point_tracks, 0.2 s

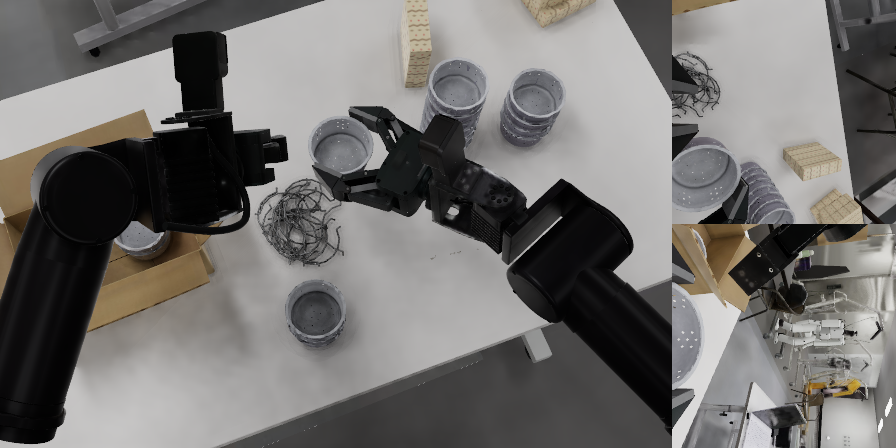R 0 -96 988, -85 -40 34, 50 -81 30, 77. L -81 -85 945, 26 -19 95, 96 -4 -28, 23. Camera 1105, 0 -35 -94
0: (426.0, 181.4, 0.947)
1: (314.9, 175.1, 0.973)
2: (355.9, 111.1, 1.002)
10: (223.1, 161.3, 0.832)
11: (282.8, 147.3, 0.939)
12: (246.9, 149.7, 0.951)

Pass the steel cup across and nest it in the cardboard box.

0: (416.4, 184.6, 0.945)
1: (307.4, 176.3, 0.972)
2: (343.2, 118.5, 0.998)
10: (234.1, 160.8, 0.833)
11: (292.4, 146.8, 0.940)
12: (255.5, 149.2, 0.952)
